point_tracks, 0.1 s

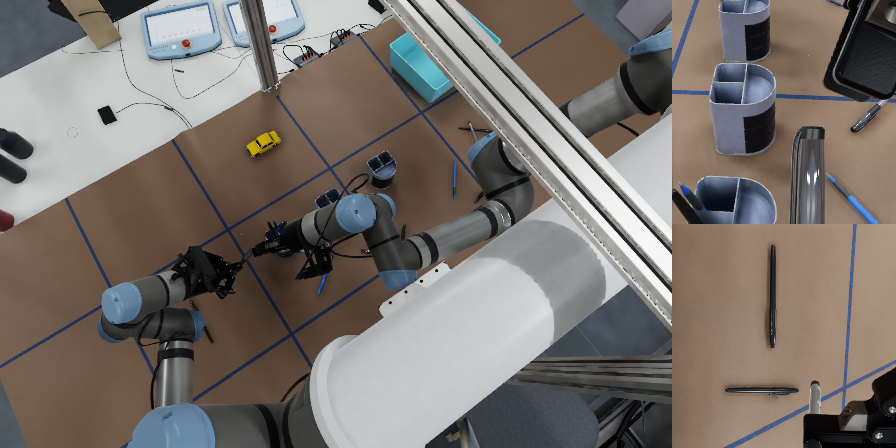R -179 64 1059, -74 28 61, -59 16 -79, 36. L -256 111 1113, 59 -15 79, 55 79 -26, 8. Camera 1361, 0 -30 -95
0: (296.2, 237.4, 0.986)
1: (270.7, 247.9, 1.081)
2: (254.1, 252.6, 1.038)
10: (196.8, 279.2, 1.018)
11: (239.0, 271.9, 1.109)
12: (233.7, 263.0, 1.117)

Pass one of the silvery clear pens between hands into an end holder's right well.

0: (294.1, 238.6, 0.990)
1: (269.0, 248.9, 1.086)
2: (252.4, 253.6, 1.042)
10: (198.6, 278.5, 1.014)
11: (240.1, 270.0, 1.107)
12: (236.3, 263.6, 1.112)
